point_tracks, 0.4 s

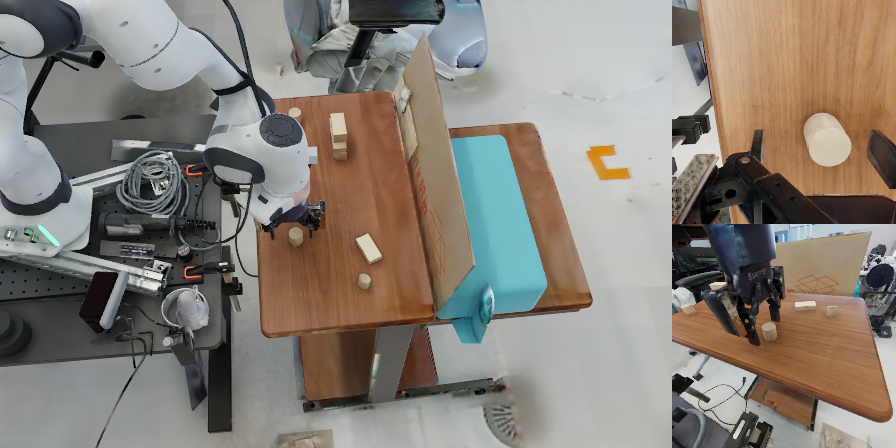R -91 21 1380, 0 51 86, 100 -4 2, 75. Camera 1226, 0 -51 -86
0: (288.4, 202.8, 1.277)
1: (269.1, 234.8, 1.379)
2: (314.8, 233.1, 1.381)

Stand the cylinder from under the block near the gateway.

0: (292.3, 203.7, 1.283)
1: (287.4, 235.0, 1.385)
2: (303.7, 234.4, 1.386)
